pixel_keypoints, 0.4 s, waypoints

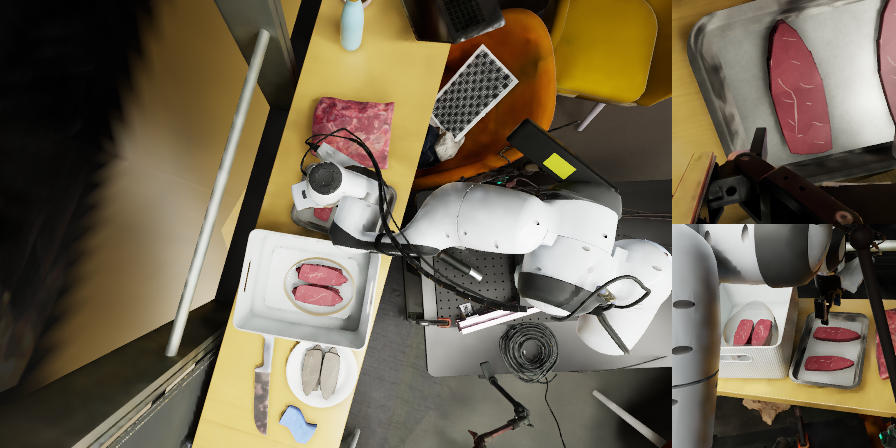R -18 -76 1068, 1 5 100, 86 51 -3, 89. Camera 1175, 0 -3 -100

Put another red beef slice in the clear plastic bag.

R489458591475456580506471582
